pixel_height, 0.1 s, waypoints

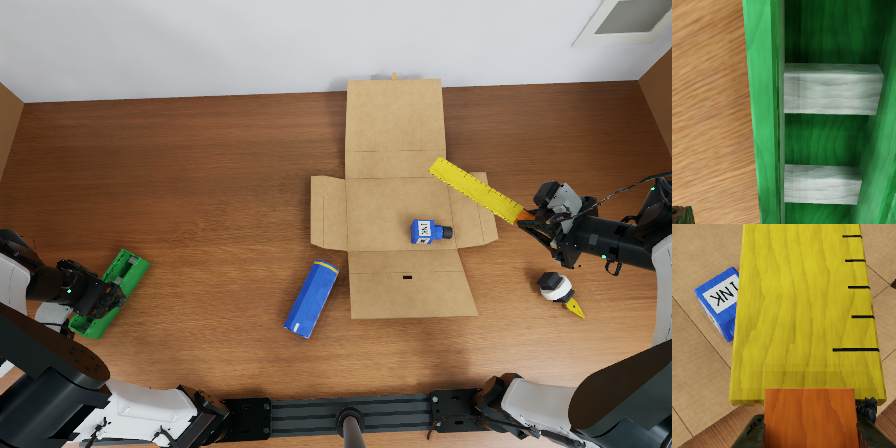R 323 604 246, -61 62 50, 63 -2 78, 20. L -457 740 152, 8 99 12, -90 2 44, 69. Camera 797, -1 93 37, 100 1 0

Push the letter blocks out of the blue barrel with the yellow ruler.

R527221192500500500495 L110286102505534513501
